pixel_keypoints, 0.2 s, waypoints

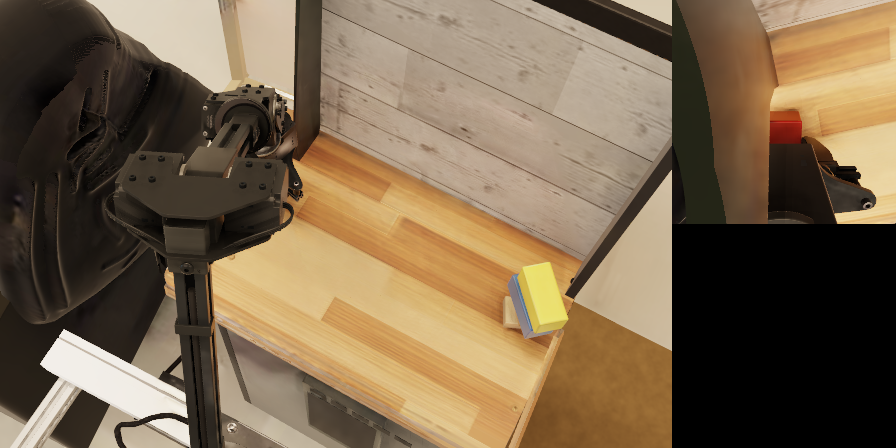R -74 -45 948, 1 40 92, 74 62 -28, 30. Camera 880, 0 -41 -91

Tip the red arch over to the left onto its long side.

R421351498419418497445452500
